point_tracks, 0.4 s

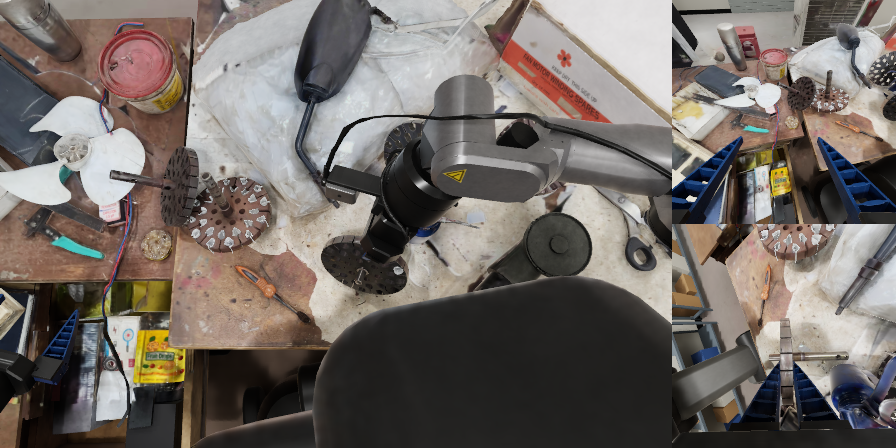R 52 40 746, -32 47 82, 32 -76 56, 14. L -399 117 650, 17 -64 75, 98 19 -6, 101. Camera 863, 0 -20 -98
0: (404.3, 211.7, 0.647)
1: (367.0, 259.5, 0.736)
2: (373.4, 241.6, 0.756)
10: (-31.0, 393.3, 0.560)
11: (78.4, 321.3, 0.646)
12: (-7.9, 302.8, 0.653)

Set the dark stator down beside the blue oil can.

0: (388.7, 200.1, 0.652)
1: (366.1, 256.9, 0.737)
2: (365.6, 246.1, 0.750)
